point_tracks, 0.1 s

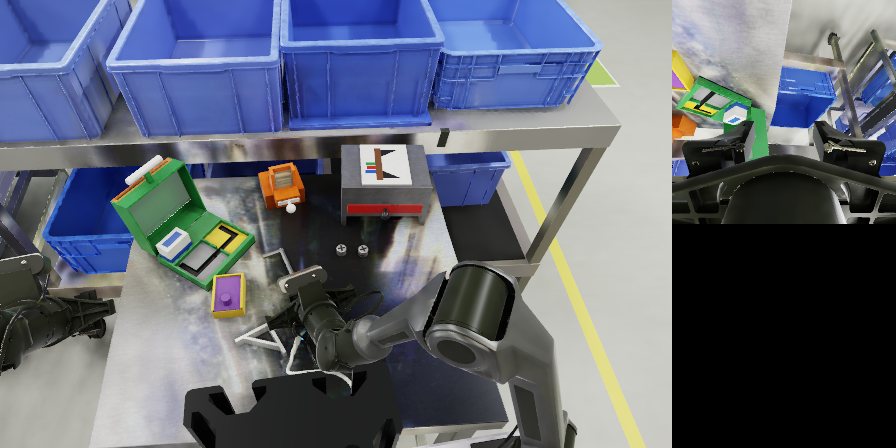R -67 126 847, -35 -27 90, -91 31 -26, 7. L -389 128 653, -17 3 98, -97 19 -17, 63. Camera 739, 0 -66 -76
0: (321.0, 320.0, 0.740)
1: (307.5, 288.0, 0.851)
2: (293.9, 293.1, 0.844)
10: (26.9, 328.6, 0.535)
11: (38.1, 318.4, 0.646)
12: (98.8, 305.8, 0.660)

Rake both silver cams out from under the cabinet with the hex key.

0: (319.5, 320.0, 0.740)
1: (304.1, 288.5, 0.850)
2: (294.1, 292.1, 0.845)
10: (26.7, 328.3, 0.535)
11: (38.1, 318.2, 0.646)
12: (98.7, 305.7, 0.660)
